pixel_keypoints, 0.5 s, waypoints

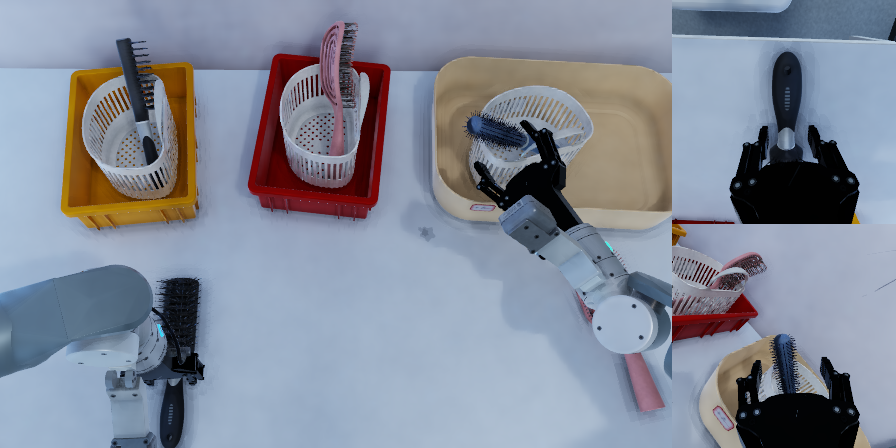R 215 -93 814, -40 -78 48, 64 -61 -46, 71. L -210 194 818, -1 42 91, -100 2 -2, 47. Camera 852, 2 -43 -90

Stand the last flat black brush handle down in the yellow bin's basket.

R722566462641482470697407456 L315698513328732511347731510
